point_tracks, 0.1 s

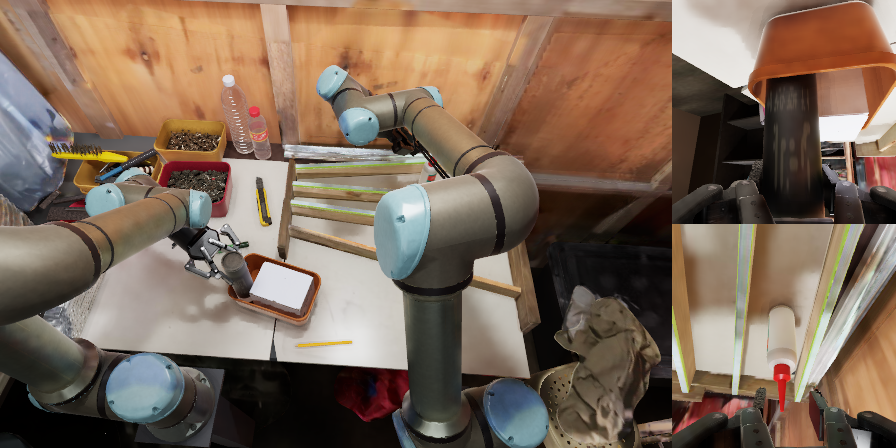R 205 -210 1094, 70 32 64, -11 -84 53, 38. L -227 108 936, 76 65 8, 56 -70 44, 48. Camera 1007, 1 -53 -85
0: (384.6, 124.0, 1.017)
1: (414.8, 153.4, 1.078)
2: (410.4, 137.4, 1.109)
10: (195.4, 237.5, 0.927)
11: (246.3, 260.2, 0.951)
12: (226.5, 282.8, 0.921)

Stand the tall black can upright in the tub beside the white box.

0: (384.6, 124.1, 1.017)
1: (414.8, 153.6, 1.078)
2: (410.3, 137.4, 1.110)
10: (197.6, 240.9, 0.939)
11: (242.2, 269.8, 0.954)
12: (234.1, 279.0, 0.942)
